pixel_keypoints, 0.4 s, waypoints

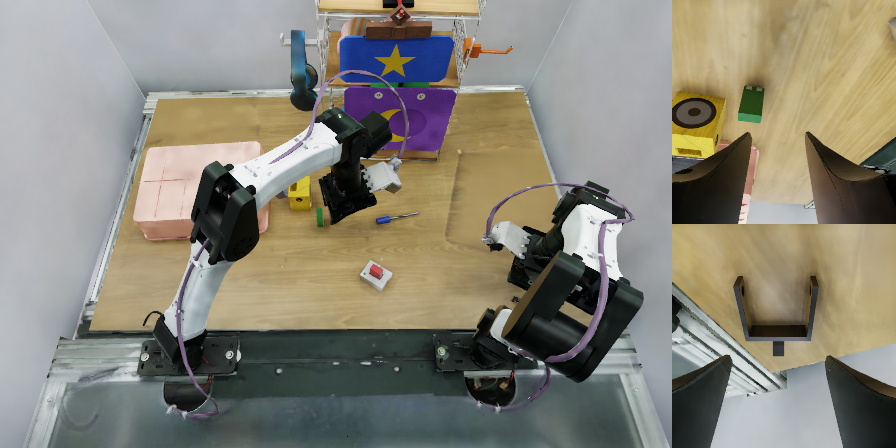R 434 118 825, 2 49 87, 44 -79 43, 82. L -5 -30 891, 7 48 88, 28 83 -48, 46. Camera 861, -2 -49 -87

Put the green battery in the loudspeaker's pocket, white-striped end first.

R737549500703617500713554500 L480416509490485505489444509
